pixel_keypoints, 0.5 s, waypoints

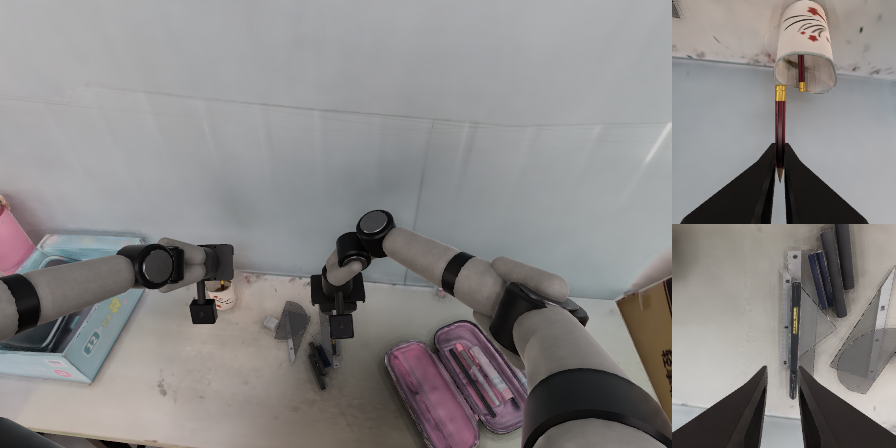R 4 184 836, 1 71 70, -100 6 -4, 23. L -239 77 822, 1 7 100, -100 2 1, 6. Camera 792, -2 -71 -70

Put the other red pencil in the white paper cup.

R496585526509636523486637524 L353561520370552518380551518
